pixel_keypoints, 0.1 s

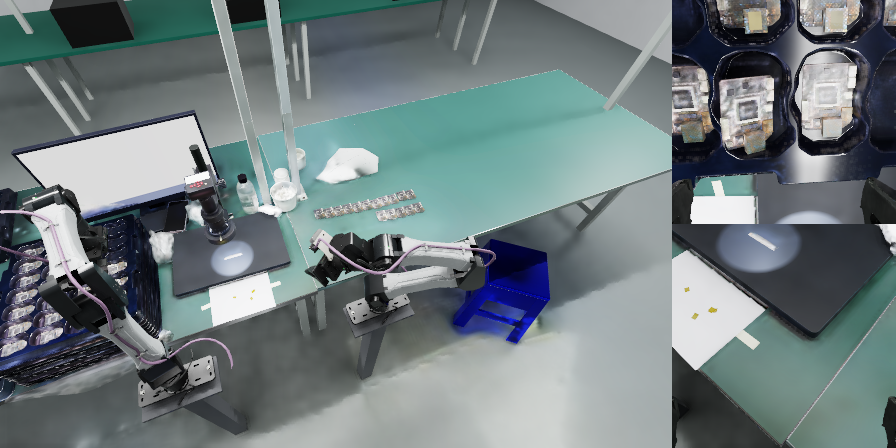R -56 105 969, -72 6 69, 47 -69 55, 88. L -642 103 906, -10 61 79, -36 -76 54, 70. Camera 1021, 0 -62 -78

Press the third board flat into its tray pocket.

R511554500471576497491531502 L253521498270538498270584488
